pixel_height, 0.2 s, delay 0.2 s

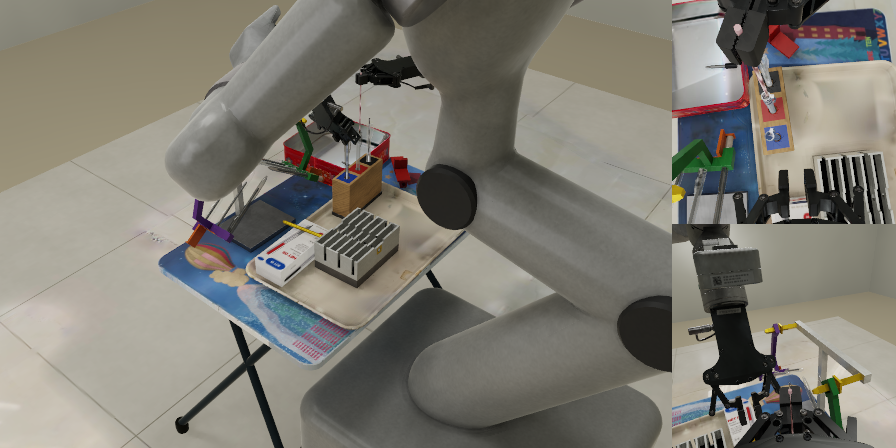R 47 570 1203, -87 -1 -49, -49 0 87, 1. L 7 649 1123, 33 86 39, 76 0 -65, 13. Camera 860, 0 61 80, 100 0 0

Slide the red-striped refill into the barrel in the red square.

R361086275500500500499 L341136212500500500501
